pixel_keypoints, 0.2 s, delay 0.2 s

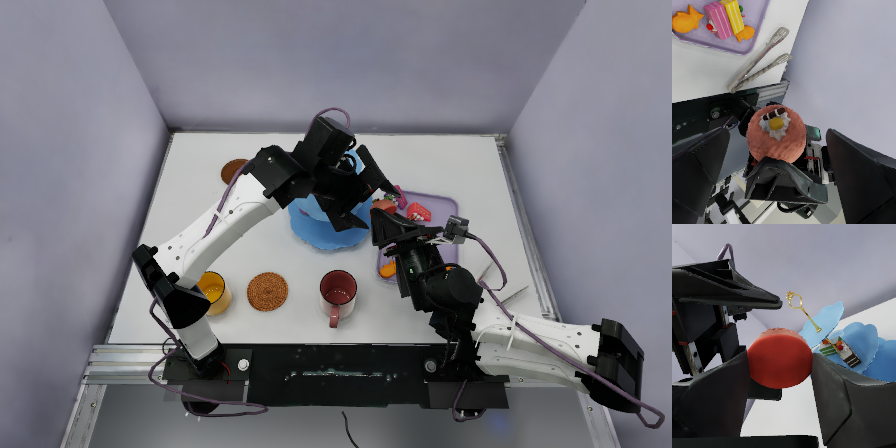R 97 -21 731, -24 -94 23, 62 4 79, 53. L 82 -34 730, 66 12 74, 62 -63 -46, 93. Camera 933, 2 -52 -86

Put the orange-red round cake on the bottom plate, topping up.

R565571500545483522552485479 L501460498553457513529492486
